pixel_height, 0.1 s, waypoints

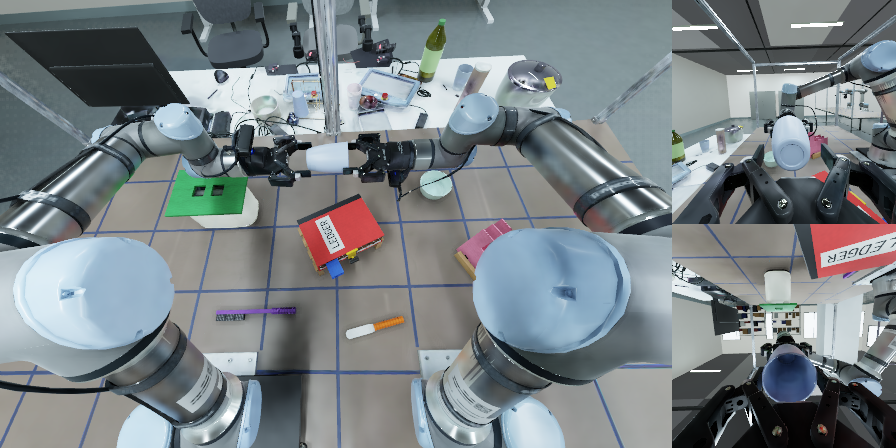R -3 478 408, -100 1 -2, 2 0 -100, 79. L -85 474 405, 100 0 2, 2 0 -100, 88. Camera 810, -4 91 42, 100 5 0

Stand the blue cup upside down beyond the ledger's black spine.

R343159332500500501460 L314159336500499499501
